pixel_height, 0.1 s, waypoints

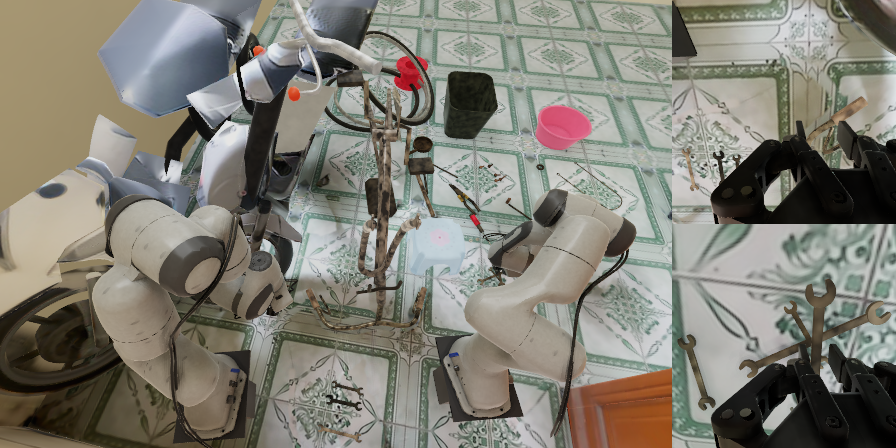R 691 1376 603, 0 100 -1, -100 0 5, 26. L -217 1156 389, 0 100 -1, 20 1 98, 39. Camera 1434, -2 85 53, 100 2 0

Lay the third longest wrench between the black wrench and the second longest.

R502270081500500499474 L280304279501501500499
